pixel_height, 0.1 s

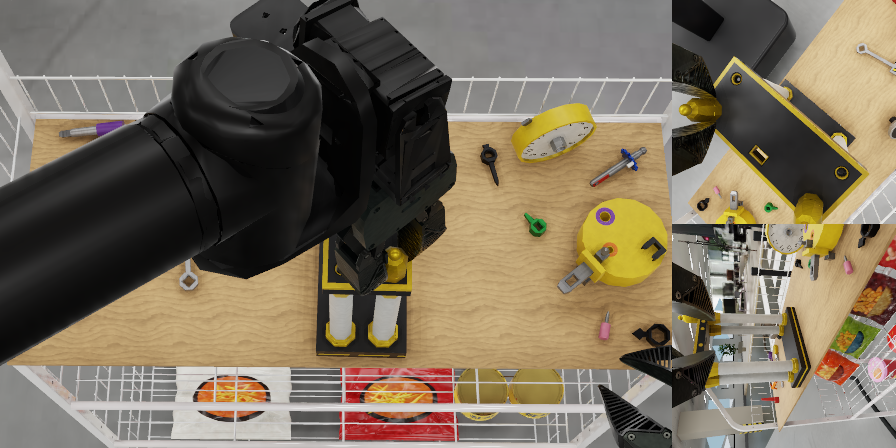R 228 837 185, -72 34 61, -65 -1 -76, 28. L 43 780 263, 9 99 -11, 78 0 63, 21. Camera 1025, 0 94 35, 100 0 0

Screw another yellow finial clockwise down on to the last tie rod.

R622379188 L392263245500500500513
